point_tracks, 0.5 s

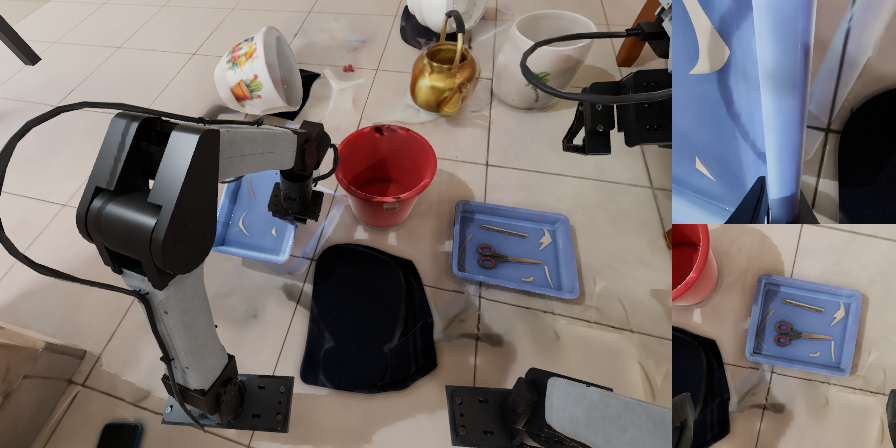R 319 -96 348, 12 7 99, 99 -1 -12, 98. L -89 -8 691, -12 44 89, 98 21 3, 10. Camera 712, -9 -52 -85
0: (747.5, 84.0, 0.229)
1: (562.8, 140.9, 0.355)
2: (678.8, 136.8, 0.340)
10: (296.3, 191.6, 0.584)
11: (302.6, 221.6, 0.691)
12: (289.6, 218.8, 0.690)

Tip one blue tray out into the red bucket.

0: (747.6, 83.9, 0.229)
1: (562.9, 140.8, 0.355)
2: (678.9, 136.6, 0.340)
10: (298.2, 163.7, 0.531)
11: (312.3, 199.1, 0.639)
12: (303.0, 197.8, 0.641)
